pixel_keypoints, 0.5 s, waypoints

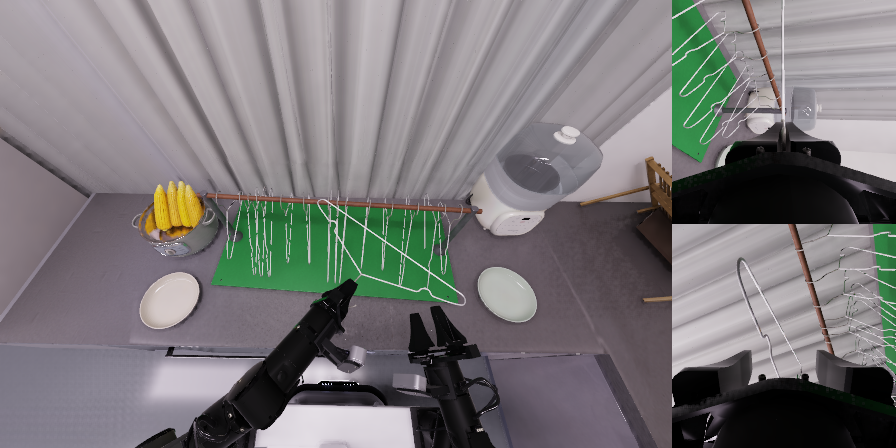R 186 190 474, -16 -85 50, -37 52 77, 59. L 27 125 455, 60 -52 60, 20 -63 -75, 2. Camera 865, 0 -53 -85

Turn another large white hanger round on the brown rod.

R611740503602630491575642506 L472667503510589522515599486
